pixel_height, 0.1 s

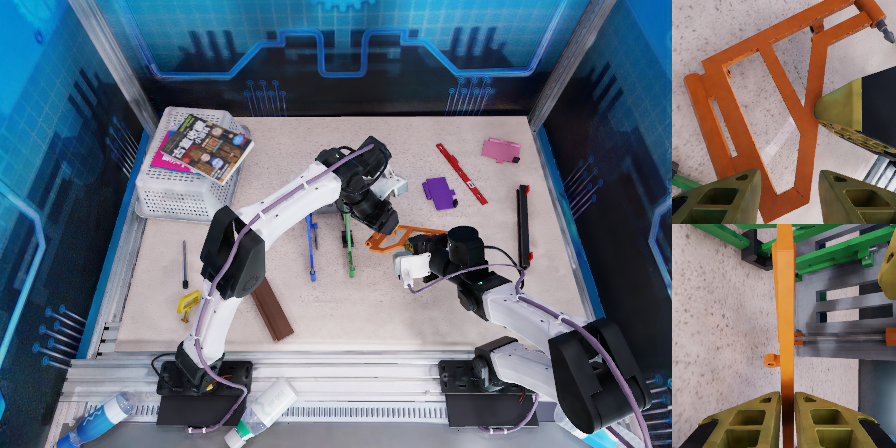R 163 866 430, -54 52 66, -6 -81 59, 5. L 100 816 454, 50 86 -8, 61 -42 -67, 28. Camera 970, -1 87 49, 100 1 0

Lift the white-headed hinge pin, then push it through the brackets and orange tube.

R426238112500532520495 L381202183535462504505
